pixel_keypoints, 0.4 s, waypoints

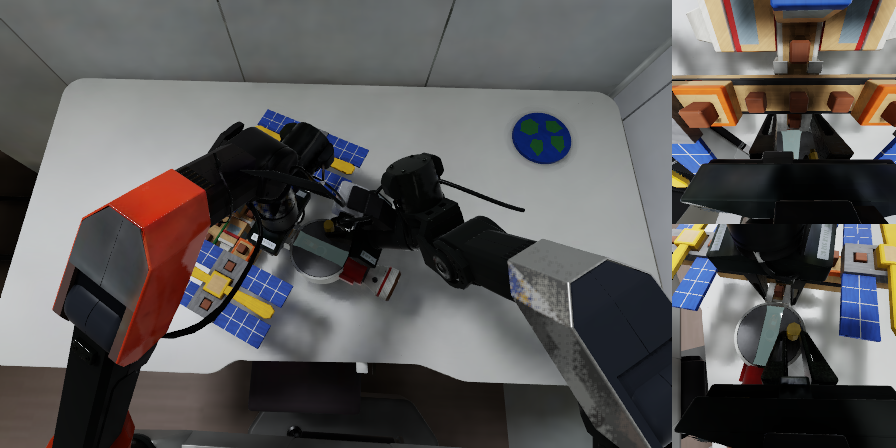R -3 8 616, -75 0 66, 28 -90 32, 16. L -83 15 645, -2 32 95, 46 -84 29, 38. Camera 690, 0 -32 -95

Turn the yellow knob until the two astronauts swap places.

R561507501494528496502486504 L442475500454506492448520509
